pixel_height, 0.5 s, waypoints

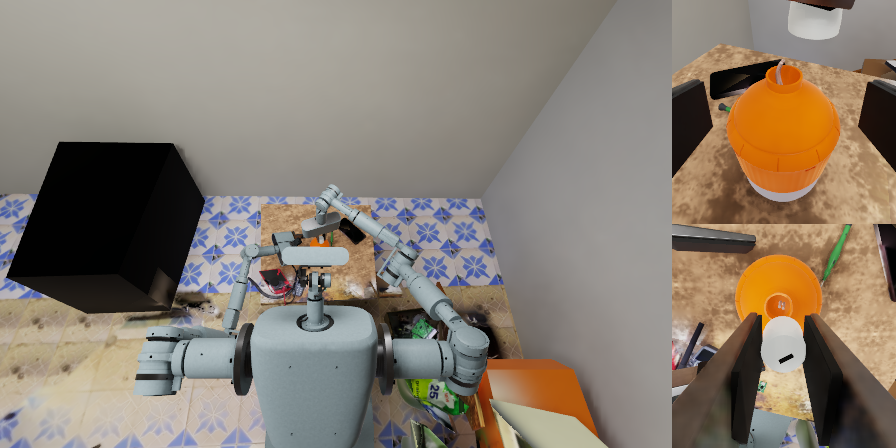R -38 1292 693, -3 99 10, 94 -1 34, 22. L -73 1350 691, 86 38 35, 38 -1 -92, 88. Camera 1491, 2 86 51, 100 -2 0

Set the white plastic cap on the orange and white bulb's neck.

R320238196500499500494 L316244140504500491500
